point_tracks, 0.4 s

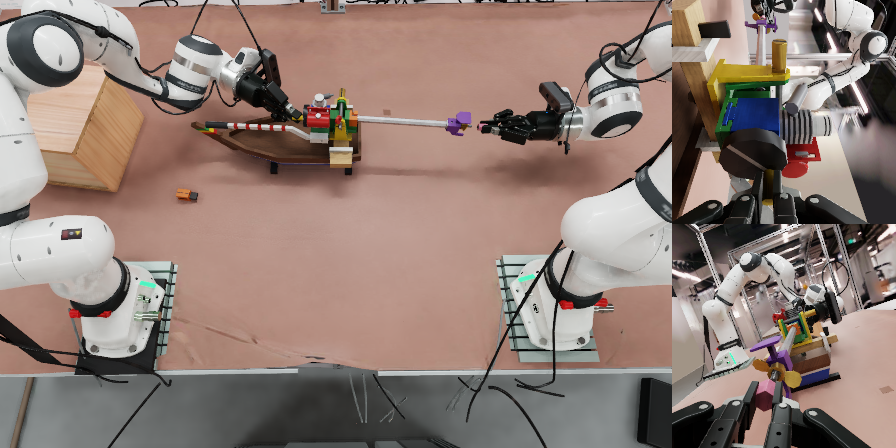R 381 -247 1036, -100 3 -3, -5 -70 71, 17. L -100 -271 1024, 80 55 -26, -2 -40 -91, 12. Camera 1027, 0 -37 -93
0: (531.8, 126.0, 1.040)
1: (487.8, 131.2, 1.023)
2: (483.3, 123.3, 1.050)
10: (260.5, 94.2, 1.055)
11: (295.5, 112.1, 1.010)
12: (296.9, 120.4, 1.039)

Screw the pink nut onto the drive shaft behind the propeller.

0: (530.2, 125.9, 1.035)
1: (484.1, 128.3, 1.029)
2: (482.1, 124.2, 1.043)
10: (260.5, 94.2, 1.055)
11: (295.8, 113.8, 1.015)
12: (296.6, 118.9, 1.033)
